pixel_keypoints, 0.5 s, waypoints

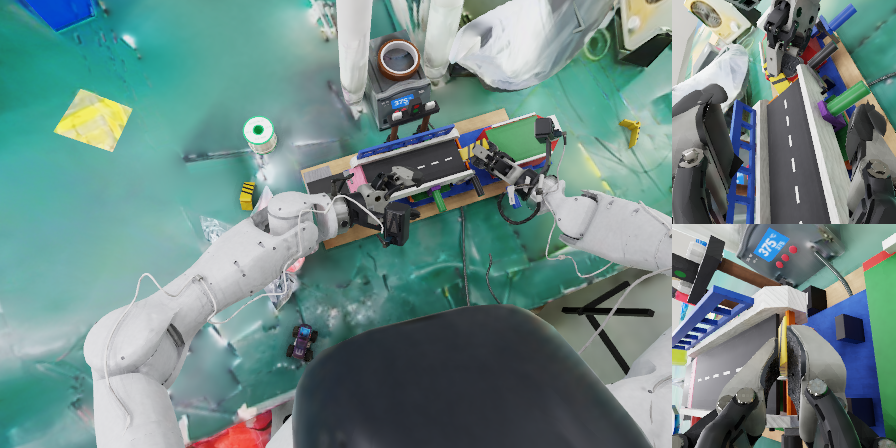R 298 -158 991, -66 -61 43, 53 2 85, 4. L 150 -57 884, 93 -23 28, 6 85 52, 70. Camera 1044, 0 -22 -98

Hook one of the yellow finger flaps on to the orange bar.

R687438499637387494642390506 L521476500578488501580421498
